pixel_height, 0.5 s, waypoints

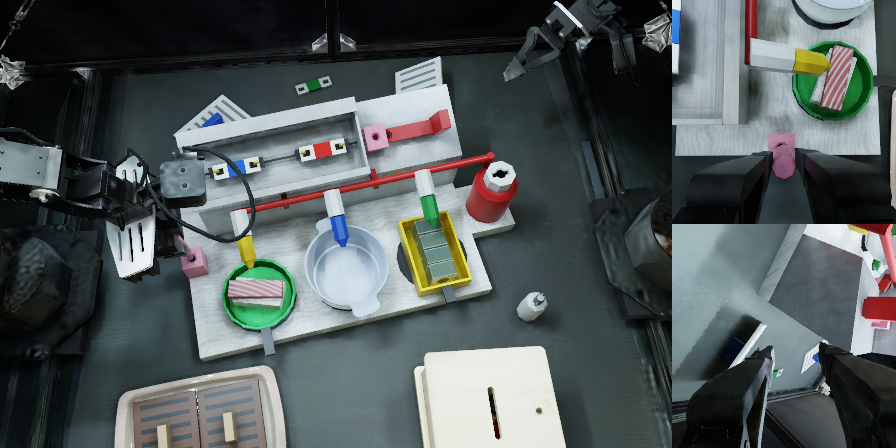R 247 664 553, -63 68 -39, -39 -70 -59, 30. L -223 680 292, 36 93 7, 23 -2 -97, 16. Camera 805, -2 91 42, 100 2 0

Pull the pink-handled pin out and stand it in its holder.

R490069107483546505501 L179242123500500501484
